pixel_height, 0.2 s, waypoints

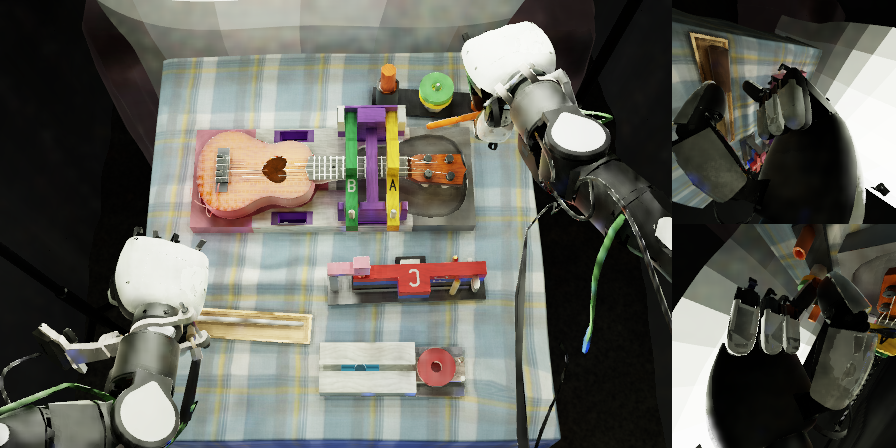R 156 798 436, -47 88 1, 6 4 -100, 4, tips 41 88 66, 44 64 77, 26 79 3, 39 82 -12, 57 74 -22. L -222 821 195, -1 100 0, 2 0 100, 24, tips 24 -98 80, 24 -51 84, 19 -76 14, 35 -76 4, 52 -75 -7. Camera 869, -3 94 34, 100 3 0

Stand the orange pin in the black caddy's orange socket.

R487102089509493464496t500500500i500500500 L165312048500500499506t500501500i500499500
